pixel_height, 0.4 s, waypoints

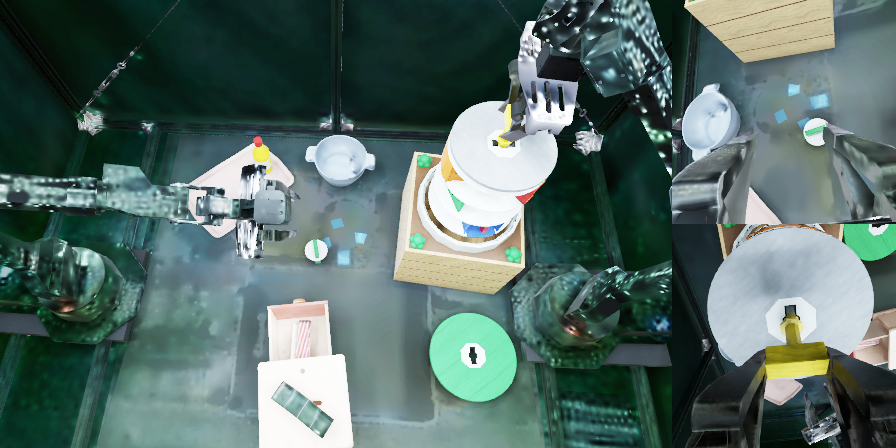R 242 505 378, 1 100 -1, -11 -1 -99, 42. L -74 732 344, 74 64 20, -4 35 -94, 51. Camera 927, 0 91 41, 100 -1 0

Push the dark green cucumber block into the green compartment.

R515122422500500500458 L275314173473545478501
